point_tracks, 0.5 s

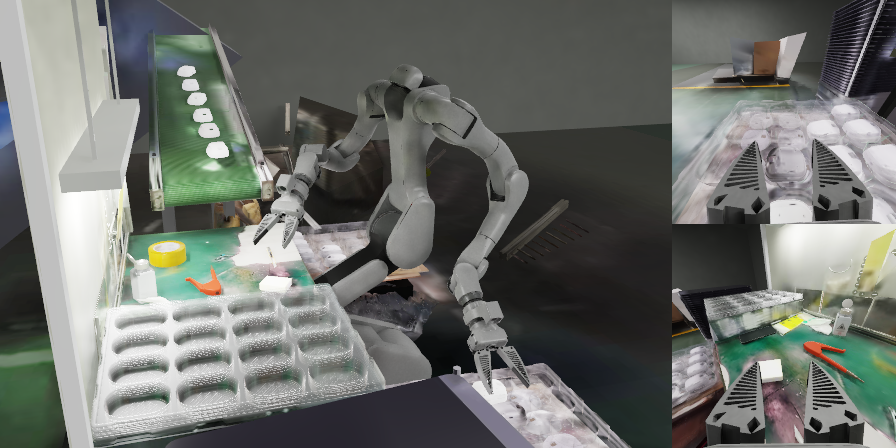R -196 53 1856, -32 73 -61, -93 -10 37, 87. L 439 412 1590, 22 76 -61, -97 9 -24, 95. Camera 1064, 0 -94 -34
0: (285.2, 213.0, 1.929)
1: (286.4, 244.0, 1.837)
2: (254.5, 239.9, 1.876)
10: (490.6, 344.2, 1.664)
11: (487.7, 388.8, 1.576)
12: (528.2, 382.1, 1.604)

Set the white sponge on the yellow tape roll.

0: (285.4, 233.8, 1.865)
1: (292.5, 269.8, 1.786)
2: (257.2, 265.9, 1.812)
10: (490.5, 344.2, 1.664)
11: (487.5, 388.9, 1.576)
12: (528.4, 382.1, 1.604)
